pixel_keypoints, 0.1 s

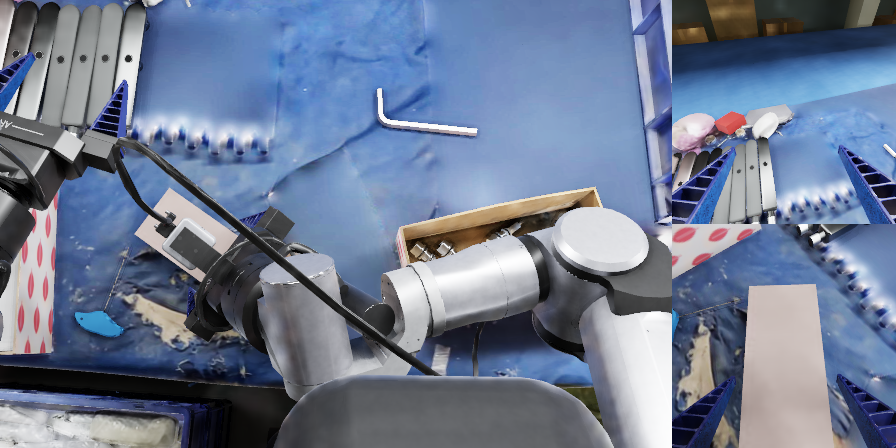R -147 41 846, -49 -22 84, 58 -80 13, 103. L -266 -152 689, 31 -85 42, 95 29 -11, 103. Camera 865, -4 -19 -98

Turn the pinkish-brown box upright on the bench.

R421591505353609504412491505
